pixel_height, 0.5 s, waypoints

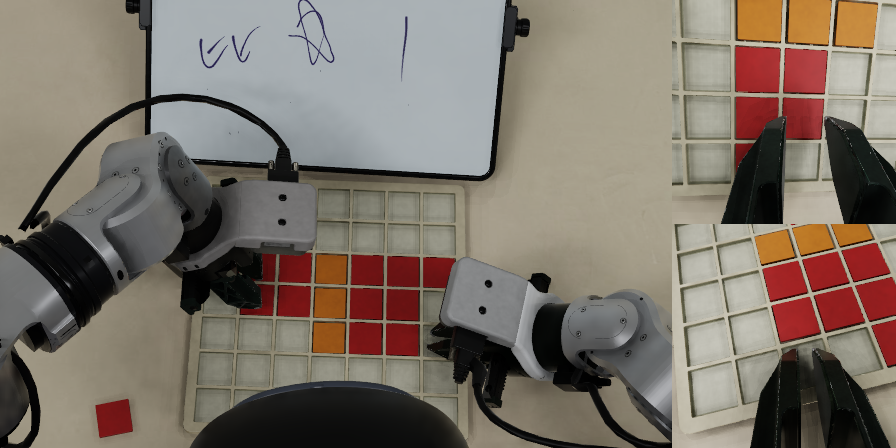R 98 850 262, -69 70 19, 26 -1 97, 8. L -51 834 300, 38 92 -12, 0 -13 -99, 21. Camera 864, 2 92 39, 100 -2 0

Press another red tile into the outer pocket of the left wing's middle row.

R442345012497500499499 L259294015501500500488
